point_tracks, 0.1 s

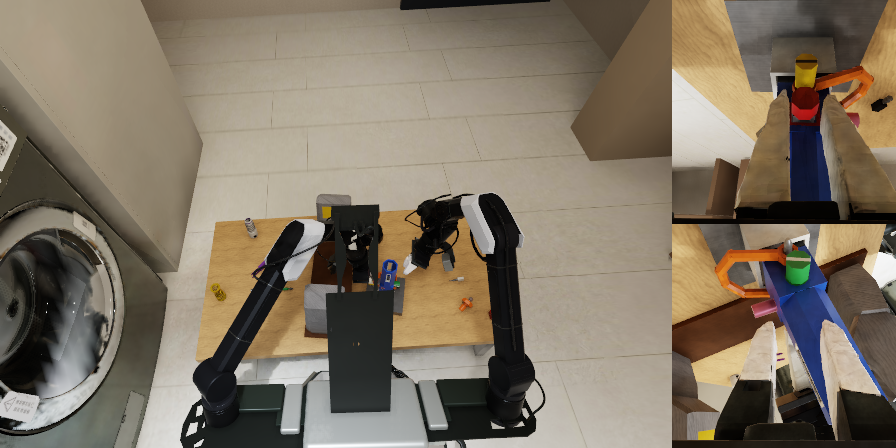R 212 130 1132, -45 69 57, -17 56 -81, 26. L 101 163 1168, 32 58 75, 19 -81 55, 21. Camera 1439, -3 -56 -83
0: (430.5, 240.9, 1.064)
1: (407.0, 262.5, 1.151)
2: (406.7, 272.6, 1.114)
10: (358.3, 256.8, 1.078)
11: (369.7, 270.9, 1.180)
12: (367.9, 282.8, 1.157)

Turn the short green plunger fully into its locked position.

0: (427.3, 246.9, 1.087)
1: (405.5, 269.7, 1.171)
2: (405.2, 279.6, 1.130)
10: (358.3, 256.8, 1.078)
11: (369.7, 271.1, 1.179)
12: (367.9, 282.6, 1.157)
